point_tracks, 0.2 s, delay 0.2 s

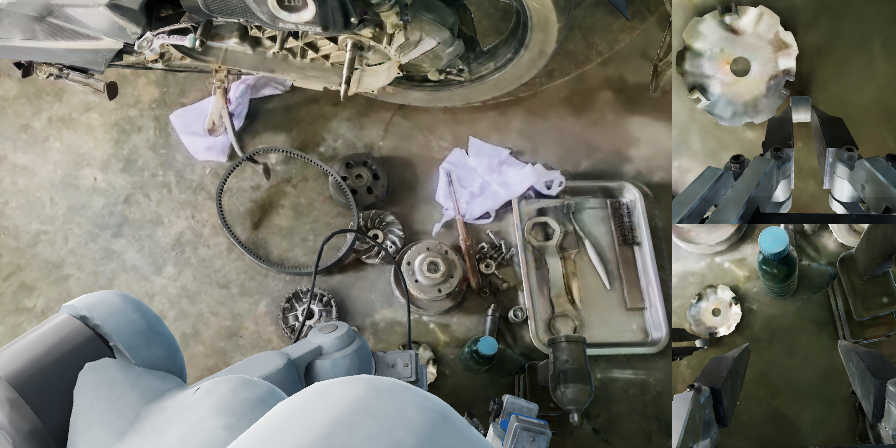R 223 279 998, 12 -12 99, 96 25 -9, 60. L 100 275 1161, 34 33 88, 1 94 -35, 13. Camera 1208, 0 -35 -94
0: (501.2, 456.1, 0.880)
1: (464.6, 411.3, 1.001)
2: (519.7, 426.5, 0.994)
10: (375.1, 380.5, 1.055)
11: (396.4, 399.7, 1.155)
12: (395.5, 379.7, 1.166)

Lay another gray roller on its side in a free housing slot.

0: (501.1, 456.0, 0.880)
1: (464.4, 411.1, 1.001)
2: (519.7, 426.4, 0.994)
10: (356.9, 354.4, 1.030)
11: (379.6, 376.7, 1.130)
12: (381.2, 364.4, 1.137)
